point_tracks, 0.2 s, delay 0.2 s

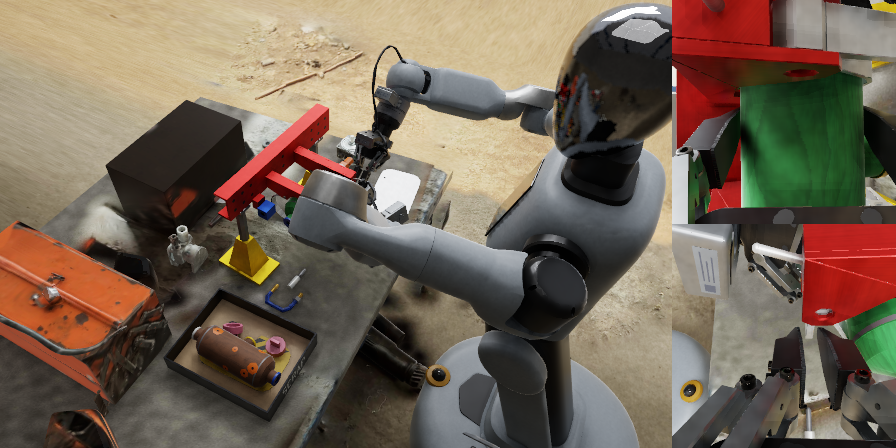R 47 -91 1384, -43 90 2, -83 -40 40, 14. L -30 -90 1385, -48 -45 75, 24 76 61, 76. Camera 1189, 1 -66 -75
0: (375.6, 143.9, 1.382)
1: (360.6, 190.1, 1.377)
2: (349.2, 185.0, 1.391)
10: (347.9, 208.6, 1.294)
11: (328.9, 202.8, 1.414)
12: (319.0, 172.1, 1.356)

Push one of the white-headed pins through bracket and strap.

0: (393.5, 141.7, 1.429)
1: (383.2, 188.5, 1.436)
2: (366.7, 181.1, 1.455)
10: (348.1, 208.0, 1.294)
11: (327.1, 195.5, 1.401)
12: (321.5, 178.0, 1.367)
